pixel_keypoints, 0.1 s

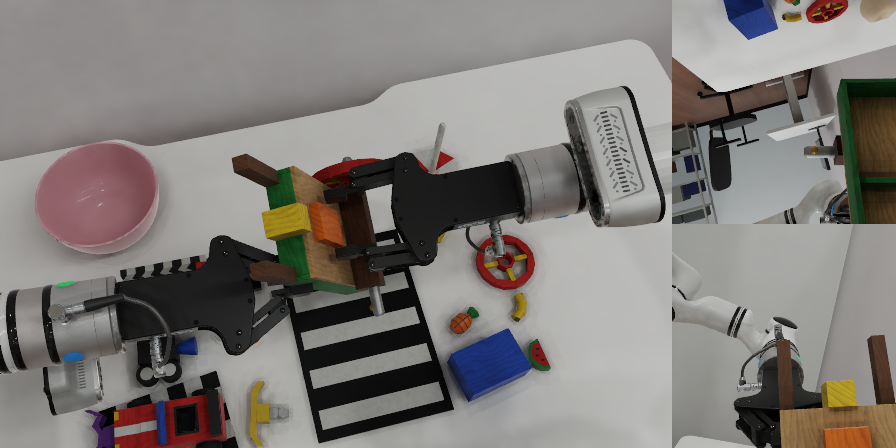R 10 -1 557, -98 20 2, -19 -96 21, 42. L -29 47 542, 96 -14 24, -19 -96 21, 4. Camera 804, 0 -46 -89

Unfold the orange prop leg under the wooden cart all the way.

R656454501514515509509480493 L307628500461571499466607501
